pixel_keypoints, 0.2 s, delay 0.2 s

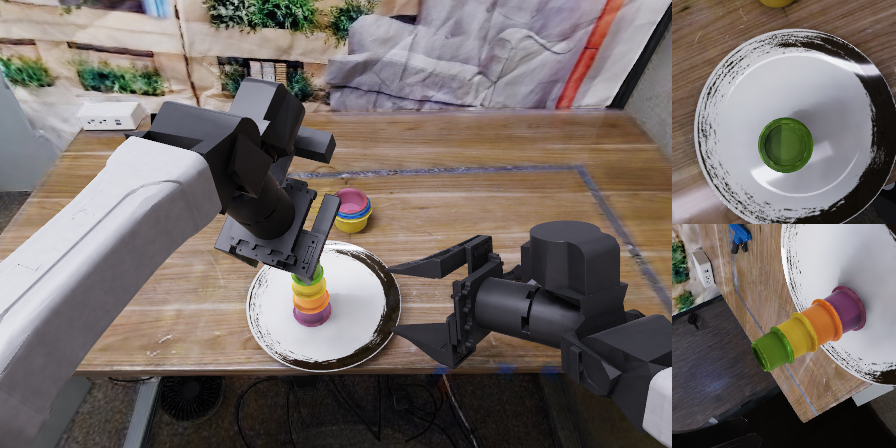R 74 91 501, -69 -8 72, 13 97 23, 74. L -71 59 538, 18 32 93, 93 26 -27, 74. Camera 626, -2 -70 -72

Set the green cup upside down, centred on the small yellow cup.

R659652500558559500566668500 L407531490476583494413552492
